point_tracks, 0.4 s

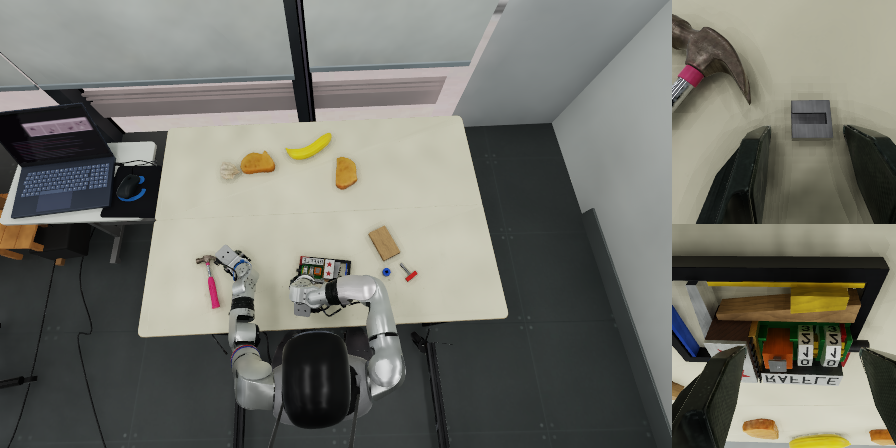R -80 177 1045, 8 0 100, -99 -11 8, 67. L -355 113 1125, -56 -25 79, 67 -69 25, 42. Camera 1104, 0 -35 -94
0: (303.6, 287.7, 0.925)
1: (324.0, 282.2, 1.042)
2: (296.8, 278.9, 1.049)
10: (242.8, 270.3, 1.030)
11: (237.8, 250.8, 1.133)
12: (224.0, 264.0, 1.118)

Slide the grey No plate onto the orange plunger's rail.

0: (302.2, 287.9, 0.924)
1: (321.6, 282.3, 1.041)
2: (294.5, 279.3, 1.046)
10: (243.6, 270.2, 1.031)
11: (234.9, 254.0, 1.130)
12: (228.2, 260.4, 1.122)
